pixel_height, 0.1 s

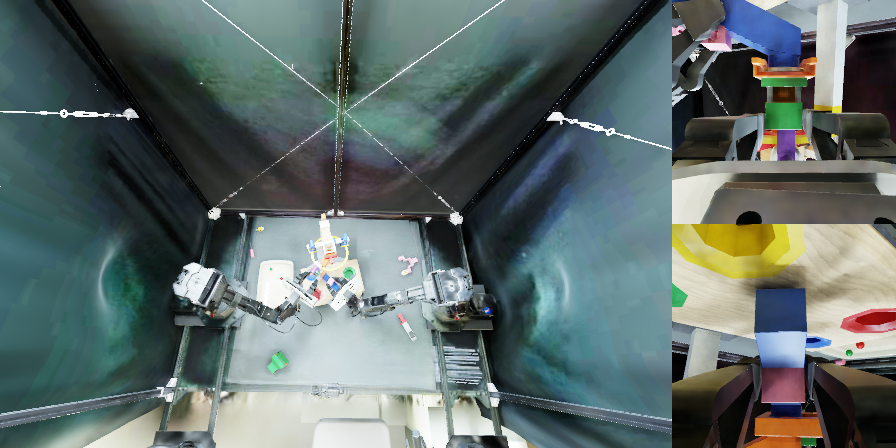R 6 1164 300, -54 64 54, -68 4 -73, 26. L -56 1082 315, 56 24 79, -82 1 58, 29. Camera 1240, 2 90 44, 100 -2 0

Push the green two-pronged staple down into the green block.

R331282076500500500474 L315274156500501501471
